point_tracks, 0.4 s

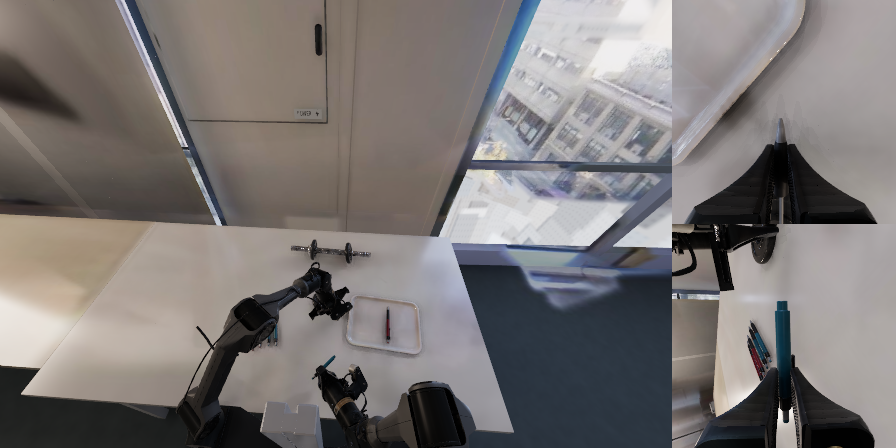R -43 447 785, -47 -18 86, 34 86 37, 9. L -9 332 971, 19 72 67, -80 51 -31, 9. Camera 952, 1 -71 -71
0: (341.3, 402.8, 0.681)
1: (320.0, 368.8, 0.779)
2: (323.5, 375.1, 0.790)
10: (326.6, 295.7, 0.891)
11: (330.5, 315.2, 0.967)
12: (336.8, 310.4, 0.976)

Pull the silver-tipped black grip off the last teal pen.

0: (341.3, 402.7, 0.681)
1: (320.5, 369.8, 0.781)
2: (322.9, 374.1, 0.788)
10: (326.2, 297.0, 0.900)
11: (331.0, 315.9, 0.976)
12: (335.3, 312.6, 0.982)
